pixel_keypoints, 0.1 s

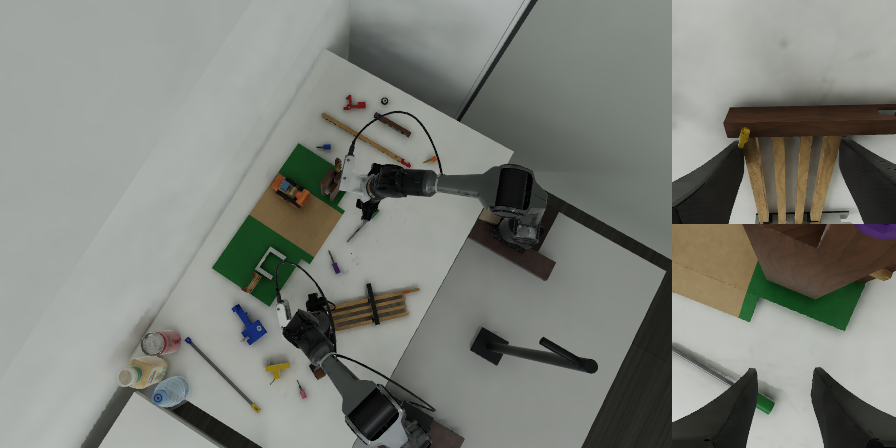R 72 -69 1405, -22 10 97, 22 -96 15, 36. L -24 247 1397, 24 10 97, -21 -97 15, 65. Camera 1440, 0 -17 -99

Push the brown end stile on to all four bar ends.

R545423505529451505535421505 L478649500488631498492656502
